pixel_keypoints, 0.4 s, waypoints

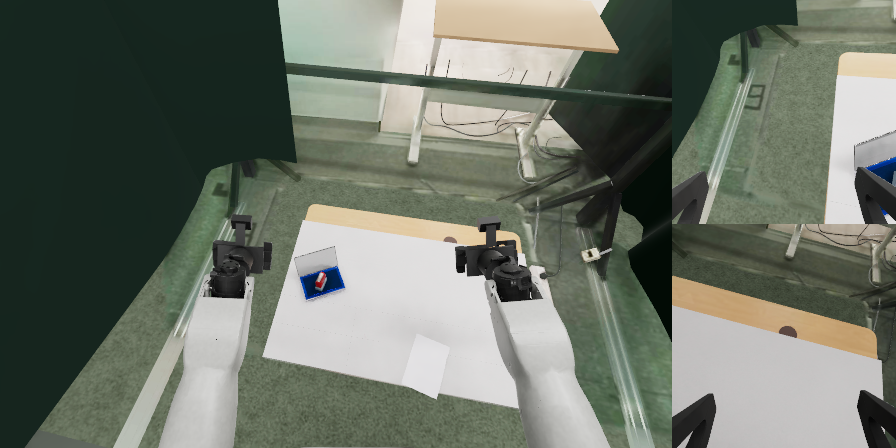R 358 61 838, 9 -28 95, 98 -12 -13, 89. L -227 57 846, -9 -28 96, 99 7 11, 89. Base. Camera 1021, -2 -57 -82

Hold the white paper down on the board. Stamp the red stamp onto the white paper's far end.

R658564500 L403561500 B520499505
